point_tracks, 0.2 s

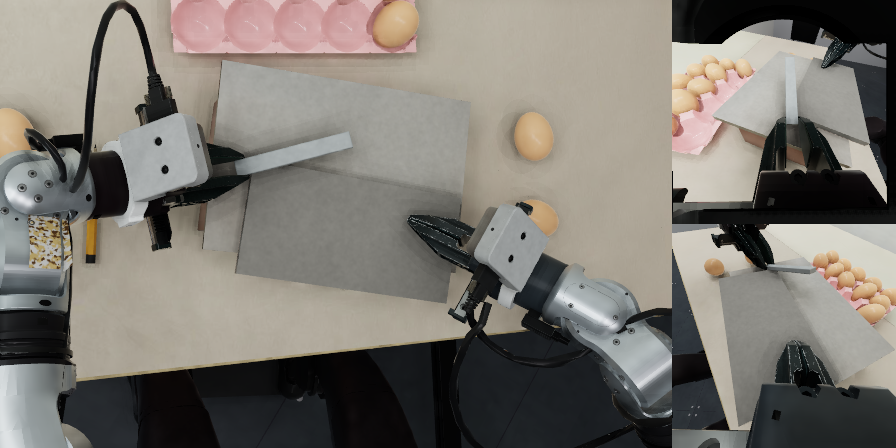R 75 0 660, -83 -43 36, 51 -85 16, 0. L -85 -46 616, 77 -15 62, 24 97 -7, 14. Camera 699, 30 0 -95
0: (545.0, 286.1, 0.617)
1: (414.4, 233.9, 0.659)
2: (425.4, 214.9, 0.662)
10: (93.6, 185.9, 0.542)
11: (238.6, 188.2, 0.615)
12: (229.0, 149.2, 0.617)

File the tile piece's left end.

0: (544.9, 286.4, 0.623)
1: (416.3, 235.7, 0.669)
2: (427.2, 217.2, 0.672)
10: (97.1, 185.6, 0.546)
11: (237.3, 178.3, 0.622)
12: (231.1, 155.6, 0.623)
